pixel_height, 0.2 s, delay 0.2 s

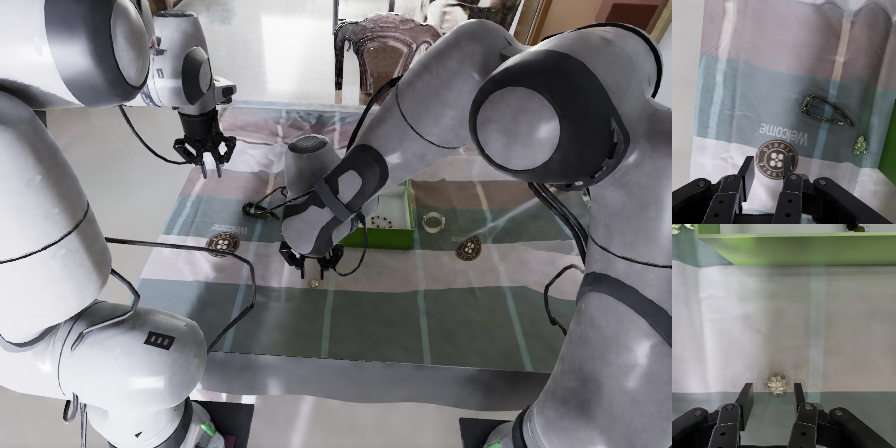R -38 759 581, 1 100 -2, 100 -1 -6, 40. L -279 621 769, 0 100 0, 99 0 11, 30. Camera 800, 1 72 70, 100 -2 0

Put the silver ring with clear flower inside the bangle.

R313274039502500501500 L212171179500500500501
